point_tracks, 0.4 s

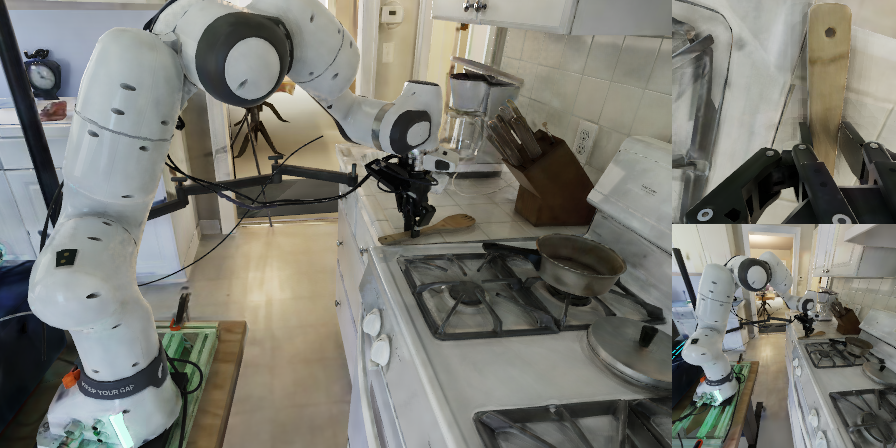R 183 14 1002, 2 87 49, -41 -44 80, 23. Camera 509, 1 -88 -48
0: (415.3, 184.4, 0.943)
1: (416.9, 234.0, 0.985)
2: (407.0, 226.0, 1.020)

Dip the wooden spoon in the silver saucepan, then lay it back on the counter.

0: (427.0, 156.3, 0.899)
1: (419.0, 205.4, 0.960)
2: (415.4, 200.9, 0.976)
